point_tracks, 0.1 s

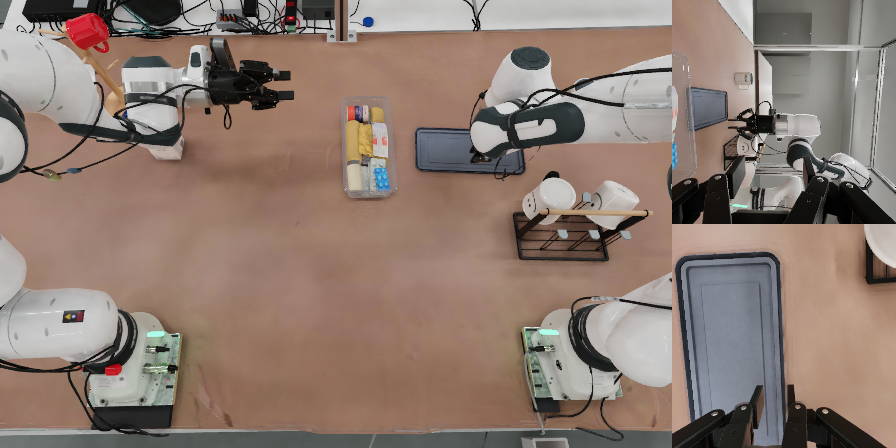R 373 -186 1078, 4 36 93, -6 93 -36, 26. L -107 -312 906, 100 -2 -1, -2 -36 -93, 61. Camera 1038, -2 -36 -93
0: (489.2, 129.0, 0.966)
1: (474.6, 147.4, 1.086)
2: (475.7, 162.5, 1.070)
10: (235.7, 87.3, 0.907)
11: (286.4, 73.1, 0.869)
12: (290.9, 97.4, 0.944)

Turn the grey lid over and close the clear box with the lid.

0: (490.6, 139.9, 0.999)
1: (475.1, 156.5, 1.119)
2: (476.3, 171.1, 1.103)
10: (235.7, 87.3, 0.907)
11: (286.4, 73.2, 0.869)
12: (290.9, 97.4, 0.944)
